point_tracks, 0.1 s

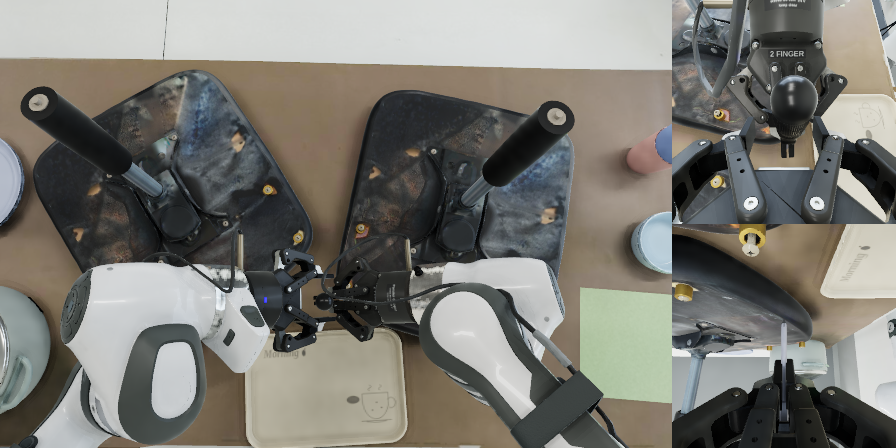R -22 124 701, -84 13 53, 5 99 -15, 5. L -13 112 657, 69 10 72, 3 99 -16, 61. Camera 874, 1 -15 -99
0: (389.4, 297.4, 0.637)
1: (322.3, 292.3, 0.703)
2: (323.1, 308.1, 0.699)
10: (263.4, 299.9, 0.570)
11: (328.0, 324.6, 0.650)
12: (326.5, 271.1, 0.663)

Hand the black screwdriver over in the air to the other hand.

0: (389.3, 297.3, 0.637)
1: (322.4, 293.9, 0.702)
2: (323.0, 306.5, 0.699)
10: (254.2, 306.2, 0.577)
11: (325.6, 327.4, 0.648)
12: (322.8, 273.8, 0.660)
